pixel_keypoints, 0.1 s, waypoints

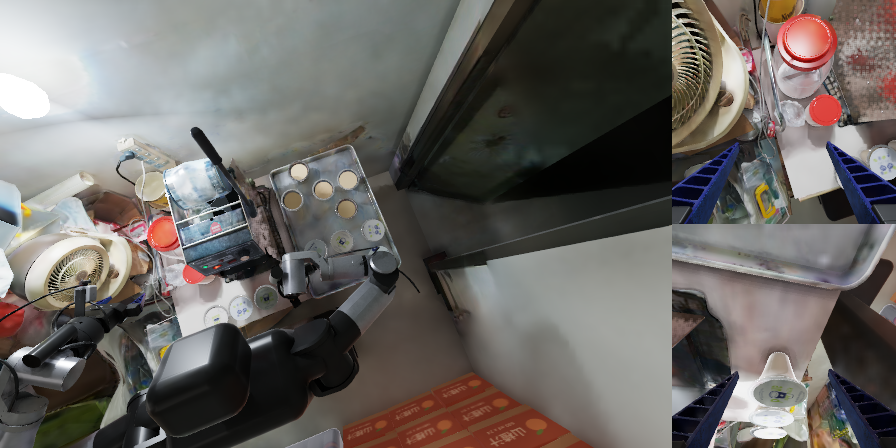R -198 249 1086, -21 32 92, 54 83 -17, 103. L -656 228 880, -6 -35 93, 100 -8 3, 103. Camera 1217, 0 -20 -98

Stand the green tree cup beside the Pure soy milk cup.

R466576488457559494478601494
